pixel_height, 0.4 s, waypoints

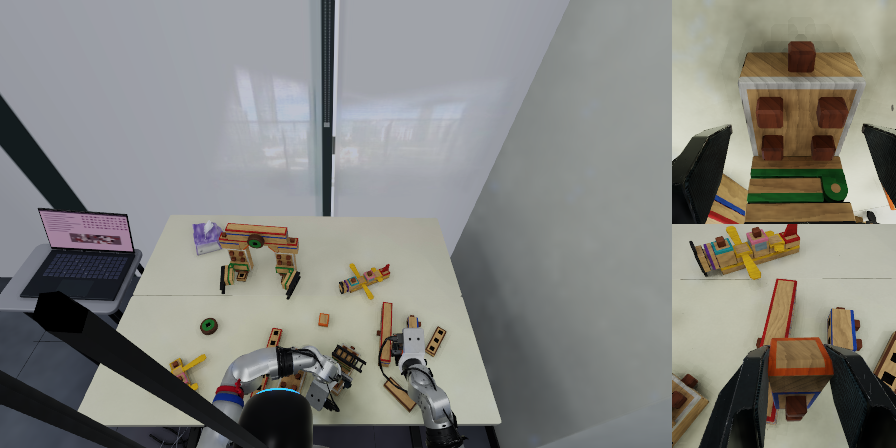R 199 849 369, -3 51 86, 100 1 3, 31. L 19 956 309, 16 96 22, -84 1 54, 79. Camera 1000, 2 73 68, 100 -2 0

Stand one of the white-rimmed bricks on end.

R402340150500500500469 L335377027500499500501
